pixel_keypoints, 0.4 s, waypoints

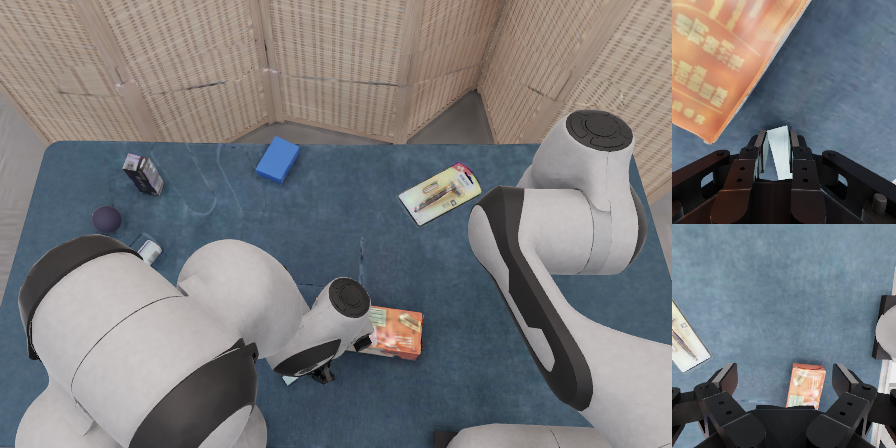R 288 47 835, 1 46 89, 0 89 -46, 85. L -58 284 1033, -24 53 81, 45 81 -39, 18. Camera 1081, 1 -43 -90

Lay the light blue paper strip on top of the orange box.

L491660443479699452474685445
